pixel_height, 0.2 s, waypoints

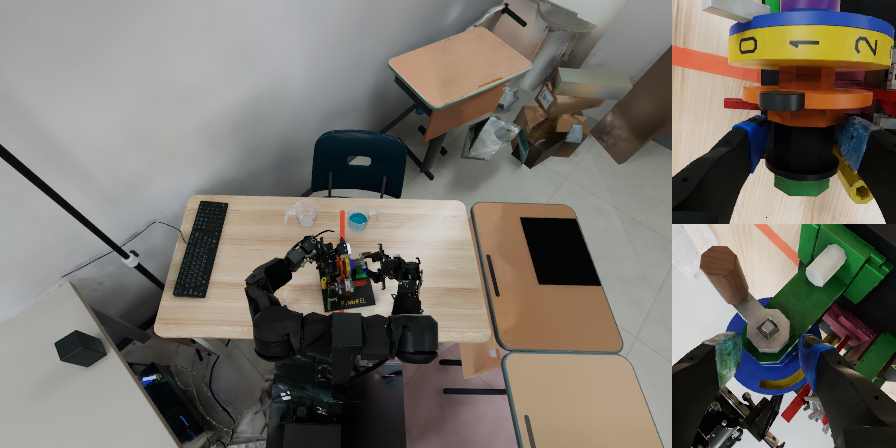R 121 1174 511, -73 57 39, 12 66 -74, 36. L 19 1176 502, 42 90 6, 17 -2 -99, 44. Camera 1268, 2 87 50, 100 -2 0

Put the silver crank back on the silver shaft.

R363264094500500500501 L335266092500500500513
